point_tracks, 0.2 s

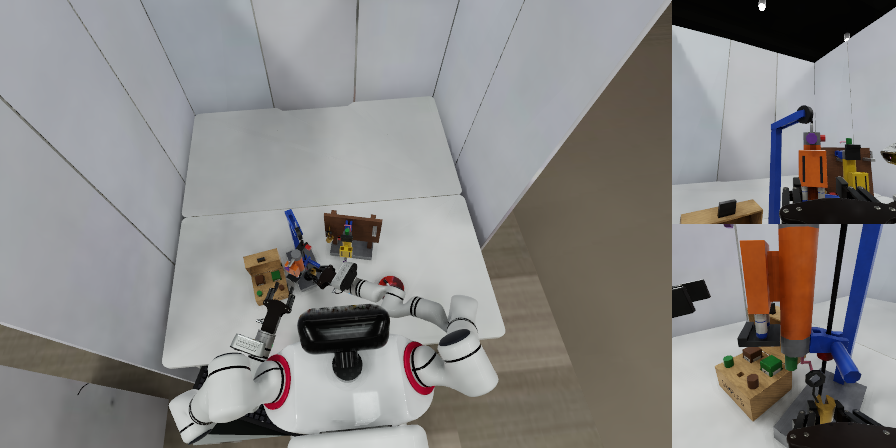R -76 175 1321, -77 -16 62, 49 -76 42, 22. L -164 205 1164, 31 -90 30, 95 26 -20, 45. Camera 1326, -2 -50 -87
0: (340.8, 281.5, 1.247)
1: (311.5, 277.8, 1.312)
2: (317.6, 268.2, 1.330)
10: (269.9, 326.6, 1.128)
11: (293.2, 292.1, 1.158)
12: (274.4, 286.1, 1.171)

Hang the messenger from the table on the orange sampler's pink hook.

0: (339.4, 280.3, 1.250)
1: (310.9, 275.3, 1.317)
2: (315.4, 268.4, 1.330)
10: (265.3, 326.8, 1.141)
11: (285.6, 291.2, 1.181)
12: (267.5, 287.4, 1.193)
